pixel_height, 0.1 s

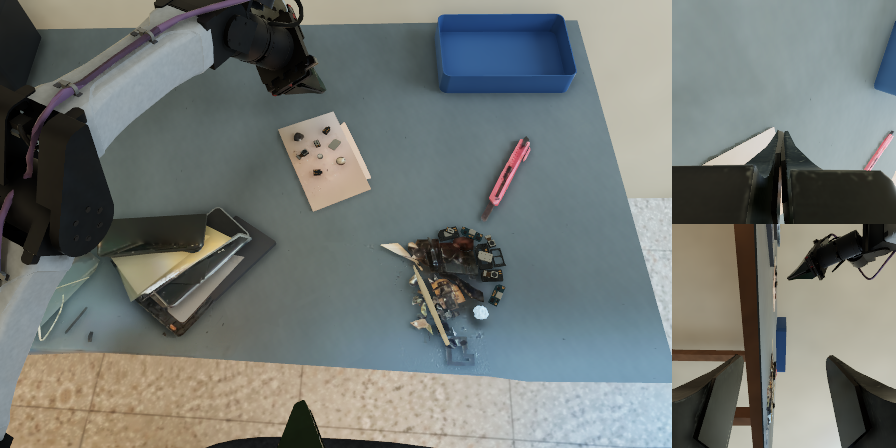R -52 649 86, -38 0 92, -2 -100 0, 68. L -40 623 552, 43 77 47, 83 -55 13, 0. Camera 674, -2 89 46, 100 2 0

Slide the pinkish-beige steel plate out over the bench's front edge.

R302421015500503500499
